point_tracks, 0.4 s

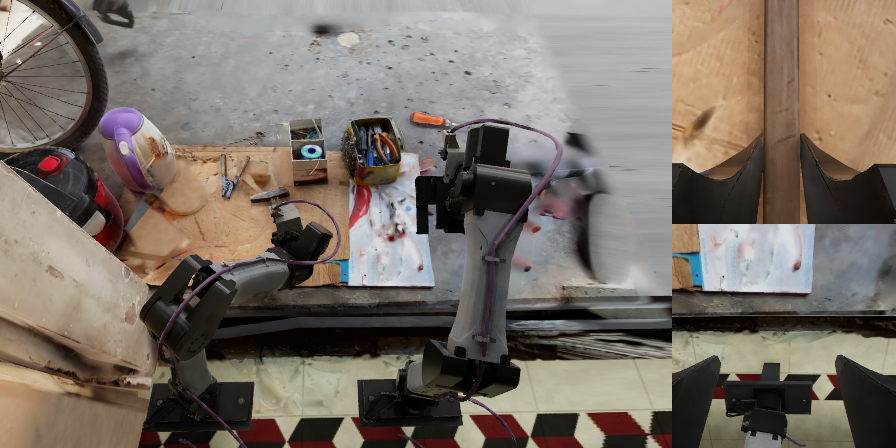R 206 6 749, -4 6 100, 100 0 4, 87. L -118 69 1025, -26 -32 91, 95 -27 17, 26. Camera 946, 2 -51 -86
0: (466.5, 223.3, 0.629)
1: (415.5, 227.2, 0.747)
2: (470.6, 227.3, 0.751)
10: (298.7, 269.9, 0.915)
11: (299.4, 247.9, 1.028)
12: (282.6, 252.9, 1.021)

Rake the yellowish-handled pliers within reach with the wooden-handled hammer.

0: (466.5, 223.3, 0.629)
1: (415.5, 227.1, 0.747)
2: (470.6, 227.2, 0.751)
10: (296.6, 271.2, 0.921)
11: (291.9, 251.4, 1.032)
12: (284.6, 253.6, 1.028)
